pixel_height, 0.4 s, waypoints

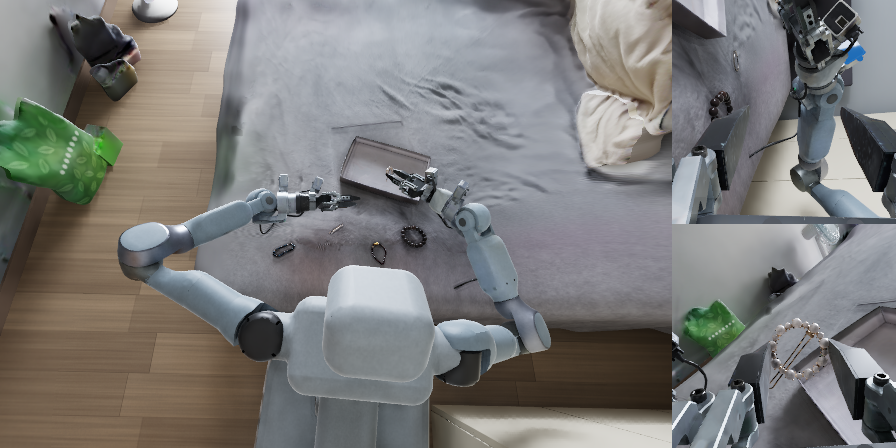R 192 985 548, -79 14 60, 59 44 68, 38. L 70 980 443, 99 10 8, 11 -98 -14, 60. Camera 1149, 1 94 35, 100 -1 0

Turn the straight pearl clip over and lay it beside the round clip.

R387161128484509471494 L337216132525515541501
